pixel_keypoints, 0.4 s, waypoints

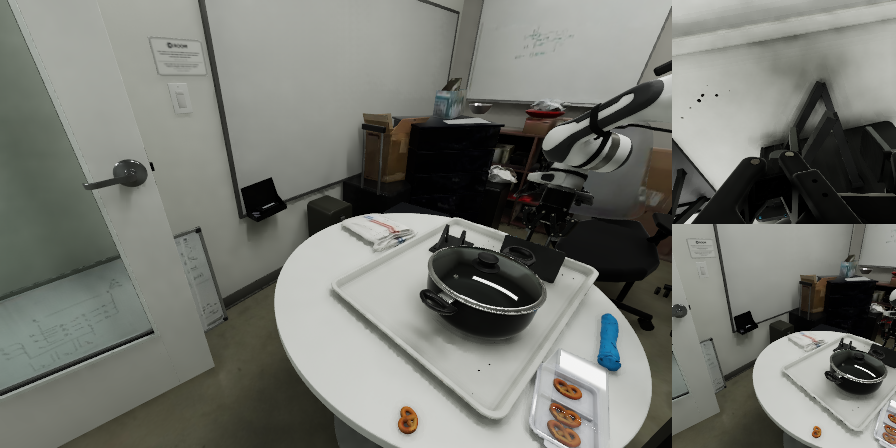R 618 54 853, -25 94 25, 50 34 -80, 51. Camera 532, -1 -88 -47

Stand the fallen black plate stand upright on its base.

R716473501696526480703529527
